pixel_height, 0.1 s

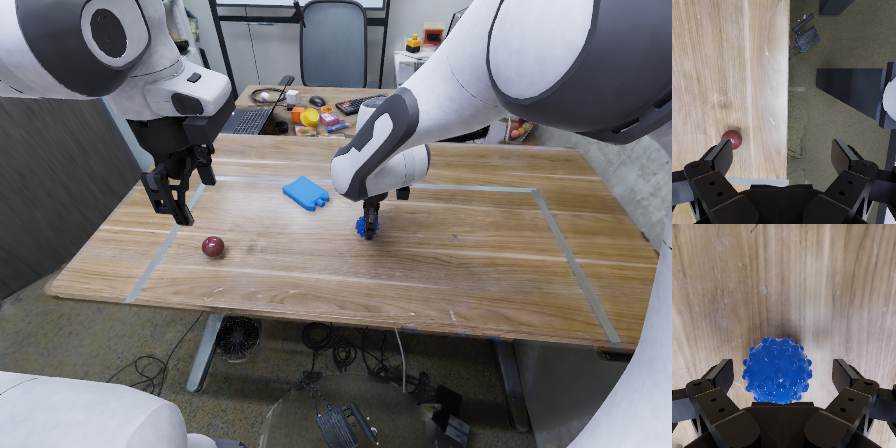R 76 600 562, -1 100 -1, -9 -1 -100, 85. L -219 326 362, -1 100 0, -9 0 -100, 85. Camera 641, -1 73 69, 100 2 0

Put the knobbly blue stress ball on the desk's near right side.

R368227027501500500500
